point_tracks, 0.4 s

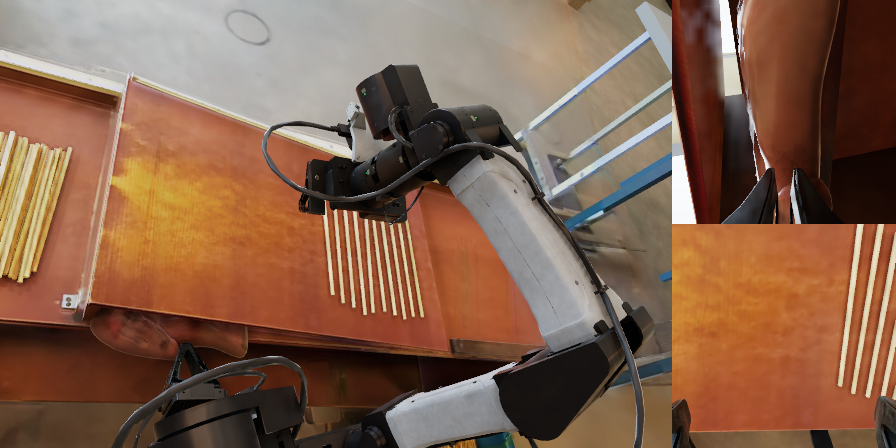R -1 -24 697, -49 25 84, 87 9 48, 92. L -205 180 698, -24 -74 63, -47 66 59, 10. Camera 728, 47 -48 -75
0: (385.0, 177.9, 0.597)
1: (298.0, 202.3, 0.670)
2: (369.5, 210.7, 0.724)
10: (191.6, 443.3, 0.623)
11: (183.6, 360.3, 0.707)
12: (189.9, 349.3, 0.689)

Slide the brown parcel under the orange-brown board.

0: (385.0, 177.7, 0.597)
1: (297.8, 202.3, 0.670)
2: (369.7, 210.7, 0.724)
10: (201.7, 410.1, 0.647)
11: (195.5, 335.5, 0.736)
12: (201.3, 323.7, 0.718)
